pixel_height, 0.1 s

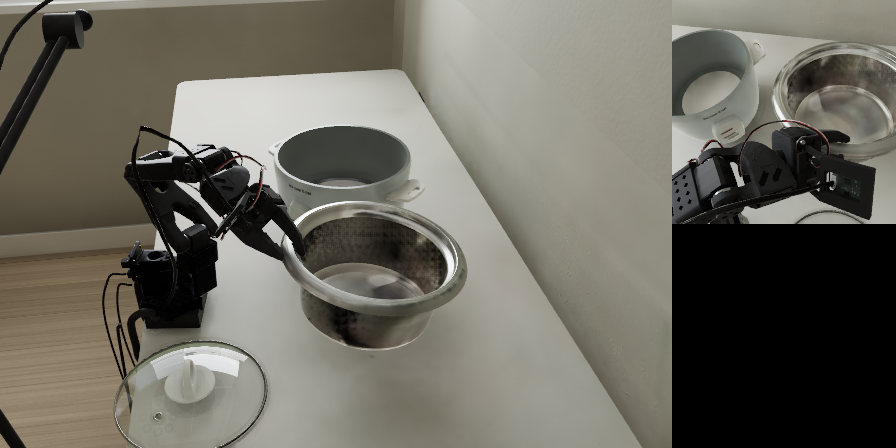R -47 459 630, 68 47 -57, -68 69 -24, 10. Camera 661, 0 56 83, 100 0 0

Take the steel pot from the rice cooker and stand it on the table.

R295276164499501499490
